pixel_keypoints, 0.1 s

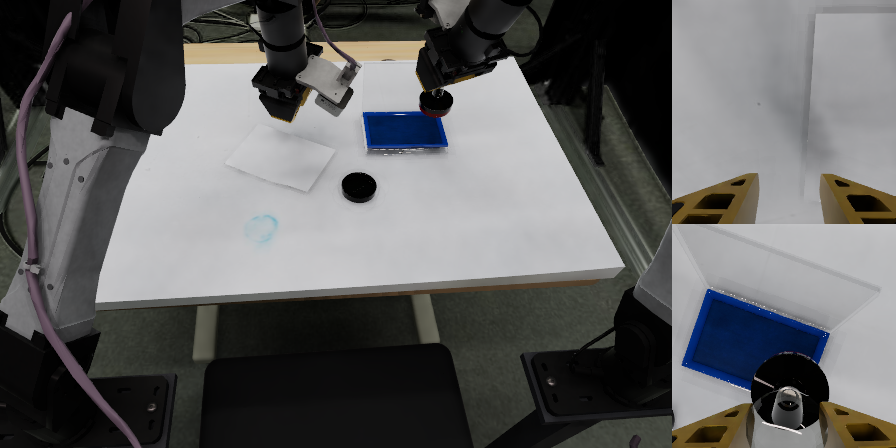R 155 -213 696, -20 25 95, 91 -32 28, 32. L -65 -185 744, 3 48 88, -42 80 -43, 30. Camera 549, 4 -60 -80

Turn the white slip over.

R644206500599287507611282494 L449265529453366526465337523
